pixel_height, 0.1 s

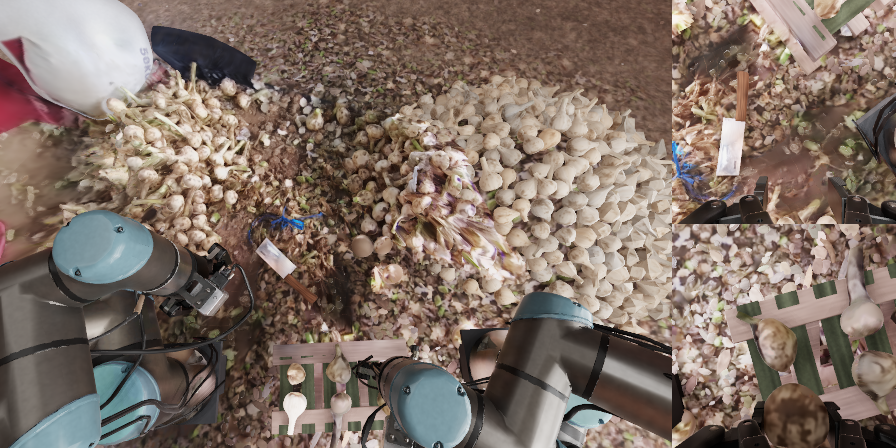R 91 676 -70, 0 100 0, -98 0 22, 50. L -253 617 90, 0 100 0, -59 0 -81, 53. Camera 893, -2 94 33, 100 2 0

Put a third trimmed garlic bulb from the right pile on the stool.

R388371200500500500460 L214286276500500500499
